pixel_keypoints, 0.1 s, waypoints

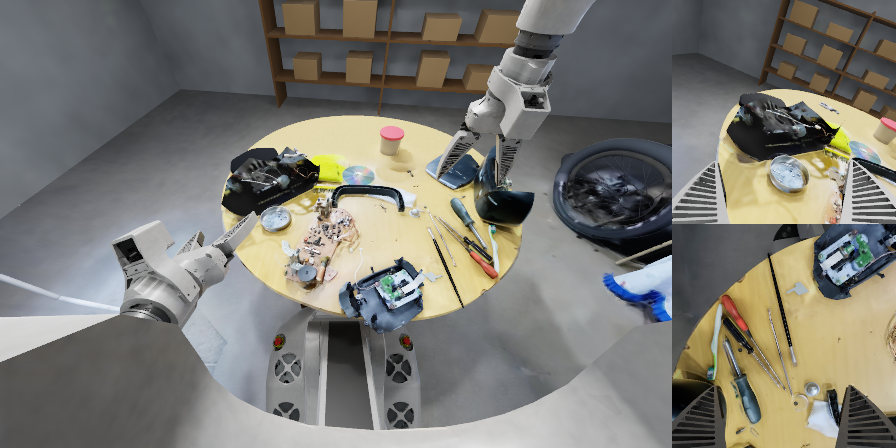R 298 -105 555, 1 65 76, -99 -10 10, 119. L -229 6 515, 1 -46 89, 94 -31 -17, 119. Base. Head 0 50. Camera 572, 0 -65 -76

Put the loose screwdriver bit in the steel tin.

R657353505654431507609425500 L362556501 B500500500 E500499
